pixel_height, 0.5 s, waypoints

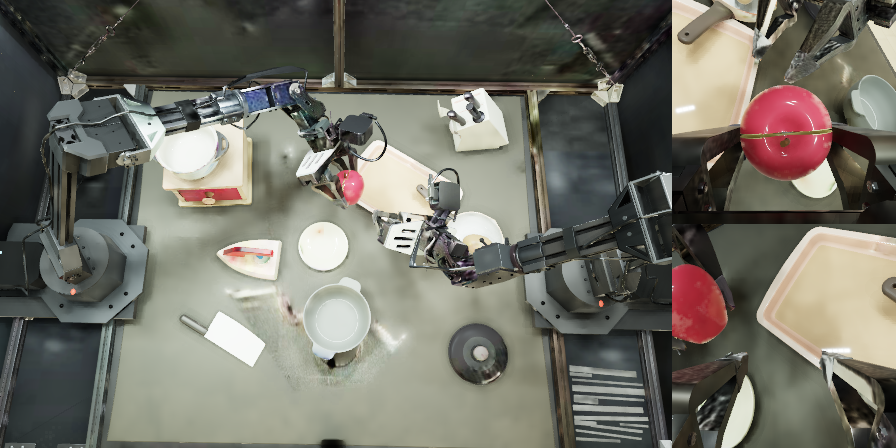R 100 925 290, -44 61 65, 85 52 9, 53. L 23 904 327, 50 63 -59, -40 -44 -81, 49. Camera 1001, 0 96 28, 100 0 0

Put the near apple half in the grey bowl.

R372215088455531548501 L326226117471432539489
